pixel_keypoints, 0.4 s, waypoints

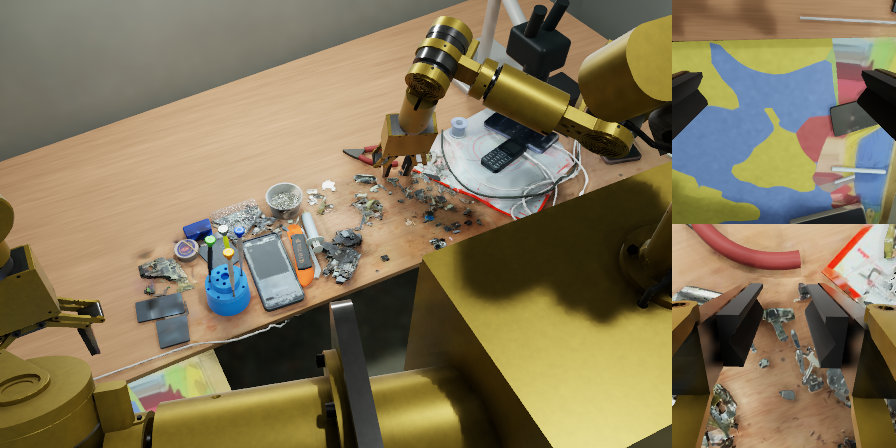R 117 -107 1313, -4 26 97, 100 -6 5, 28. L -378 193 907, 0 64 77, 90 -34 29, 91. Camera 953, 0 -65 -76

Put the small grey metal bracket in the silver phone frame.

R564394506548427506566426505 L193641500264688500182736500
